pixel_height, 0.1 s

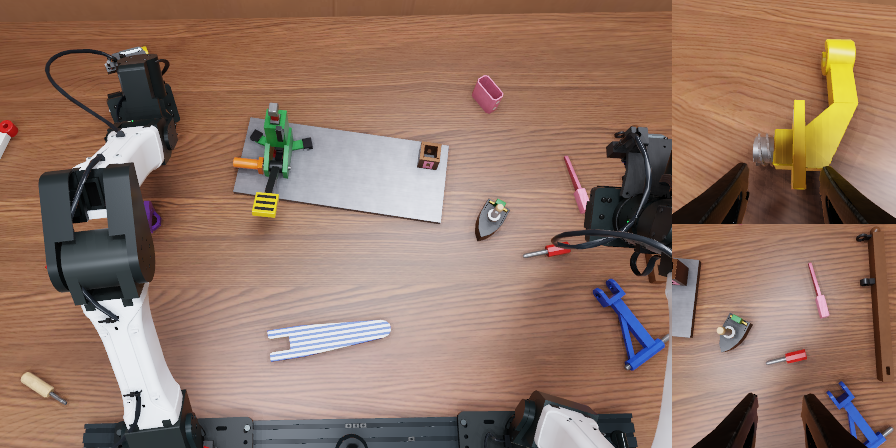R 343 680 253, 3 89 45, 100 0 -7, 27. L -345 878 533, -43 64 64, 89 18 42, 40. Camera 912, 0 95 33, 100 0 0

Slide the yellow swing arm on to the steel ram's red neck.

R604211231500500500500 L137095039502502500501
